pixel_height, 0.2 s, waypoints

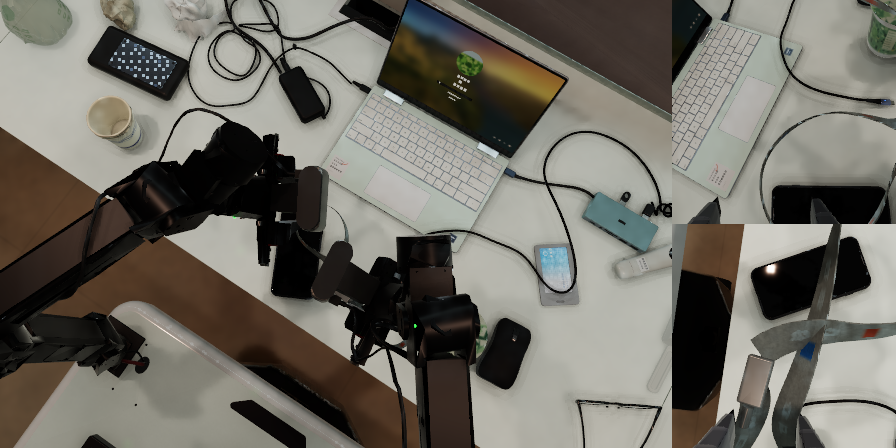R 34 786 75, -41 89 19, 46 2 89, 30. L -40 760 202, 68 73 9, -7 19 -98, 43. Camera 1007, 0 97 22, 100 0 0

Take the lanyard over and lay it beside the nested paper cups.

R360297221500500500470 L314203238502498499499
